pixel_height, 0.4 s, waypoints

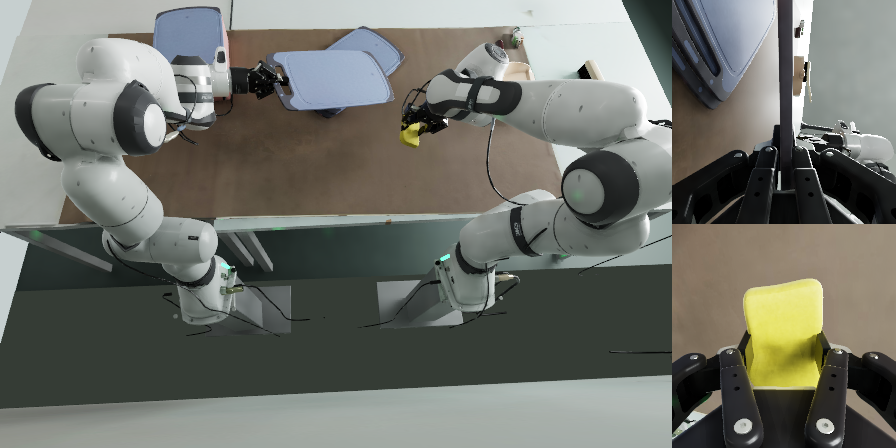R 242 940 676, -39 92 5, 91 39 -12, 51. L -148 872 804, 94 26 24, 25 -96 8, 8. Camera 1041, 1 93 36, 100 -1 0

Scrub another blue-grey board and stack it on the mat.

R413130103499499498460 L311061150507455488493
